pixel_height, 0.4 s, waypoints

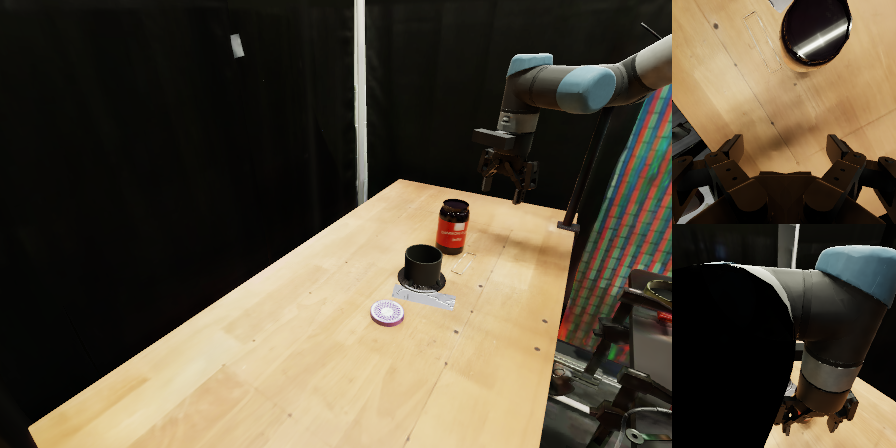R 392 322 736, 0 100 0, -40 0 91, 85. Camera 464, -1 47 88, 100 3 0

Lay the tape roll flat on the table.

R594223087500535500501
